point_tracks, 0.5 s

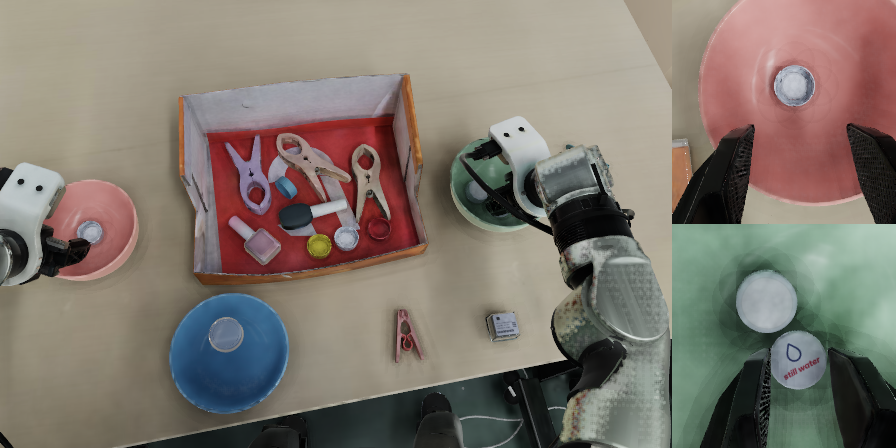R 219 -27 715, -15 11 98, 91 -37 18, 30. L -319 18 638, 4 -11 99, 95 32 -1, 50. Camera 665, 0 -41 -91
0: (551.0, 186.8, 0.597)
1: (485.4, 210.0, 0.710)
2: (517.9, 196.5, 0.719)
10: (-3.0, 256.1, 0.519)
11: (92.8, 248.3, 0.638)
12: (37.0, 229.6, 0.638)

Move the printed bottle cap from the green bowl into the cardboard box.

0: (555.6, 187.2, 0.591)
1: (497.7, 205.0, 0.707)
2: (510.6, 199.3, 0.711)
10: (-4.1, 256.4, 0.518)
11: (91.7, 248.5, 0.637)
12: (35.2, 229.7, 0.637)
